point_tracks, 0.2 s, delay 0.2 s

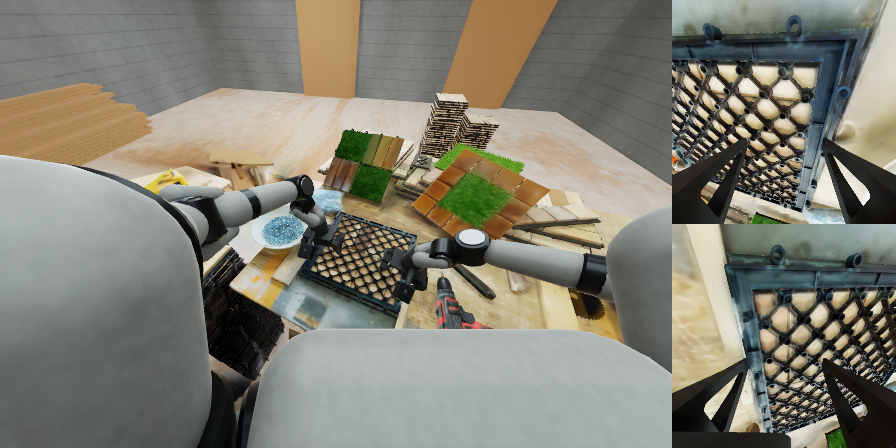R 180 164 620, -25 58 77, -87 -48 8, 90. L -30 87 685, 21 73 65, -89 -12 43, 90. Base. Camera 597, 0 -69 -72
0: (416.1, 259.7, 0.527)
1: (410.3, 286.0, 0.616)
2: (378.5, 268.1, 0.624)
10: (317.5, 223.7, 0.607)
11: (313.6, 246.6, 0.709)
12: (341.7, 252.3, 0.661)
base: (0.000, 0.000, 0.000)

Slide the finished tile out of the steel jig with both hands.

0: (419.4, 253.8, 0.508)
1: (413.8, 282.3, 0.595)
2: (380.7, 263.9, 0.606)
10: (317.4, 219.3, 0.589)
11: (313.4, 243.9, 0.690)
12: (342.4, 249.2, 0.642)
base: (0.000, 0.000, 0.002)
